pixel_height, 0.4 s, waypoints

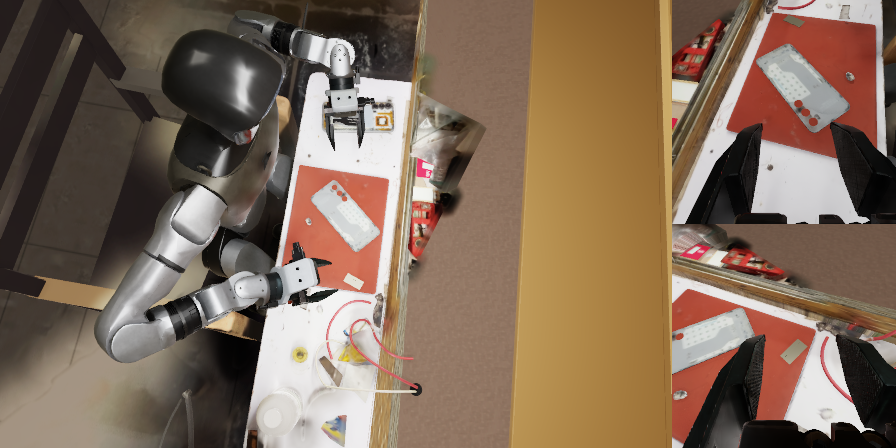R -8 895 158, 85 48 22, 24 2 -97, 46. L 25 907 430, 9 60 -80, -100 3 -9, 45. Camera 1024, 0 96 28, 100 0 0

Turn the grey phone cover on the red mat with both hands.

R348258086500477518499 L338169082522549492499
